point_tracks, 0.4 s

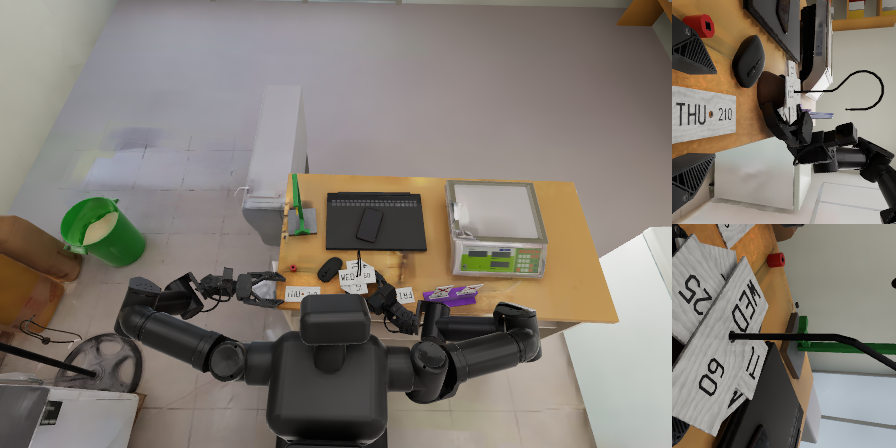R 64 195 1305, -64 -47 61, 74 -59 32, 90. L -180 231 1263, 98 10 15, -2 88 -47, 72. Camera 1255, 0 -48 -88
0: (377.5, 298.1, 1.231)
1: (342.5, 288.3, 1.287)
2: (364.7, 268.6, 1.322)
10: (248.8, 288.0, 1.245)
11: (283.0, 303.5, 1.241)
12: (285.2, 277.9, 1.284)

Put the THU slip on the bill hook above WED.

0: (377.5, 298.1, 1.231)
1: (344.6, 286.4, 1.291)
2: (362.6, 270.4, 1.319)
10: (252.4, 289.2, 1.252)
11: (286.4, 304.2, 1.249)
12: (288.4, 279.6, 1.291)
